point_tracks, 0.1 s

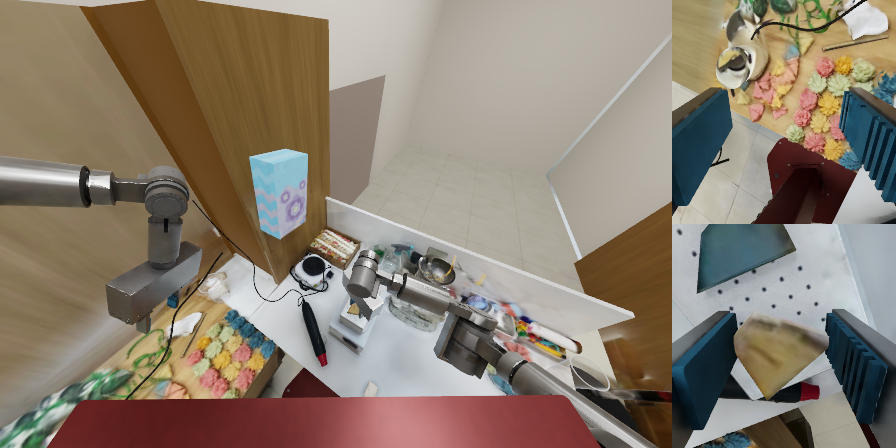R 76 300 668, -1 72 70, 53 60 -60, 44. L -403 206 428, -44 80 42, 14 -39 91, 57. Base. Camera 855, 1 -72 -70
0: (360.9, 292.8, 0.584)
1: (352.1, 300.8, 0.687)
2: (363.0, 316.4, 0.648)
10: (161.9, 278.5, 0.379)
11: (174.8, 301.3, 0.463)
12: (140.9, 329.5, 0.393)
base: (0.000, 0.000, 0.000)

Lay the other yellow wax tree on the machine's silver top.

0: (360.8, 293.8, 0.588)
1: (352.5, 302.2, 0.689)
2: (362.4, 316.3, 0.654)
10: (161.9, 278.6, 0.379)
11: (174.5, 301.5, 0.463)
12: (141.1, 329.3, 0.394)
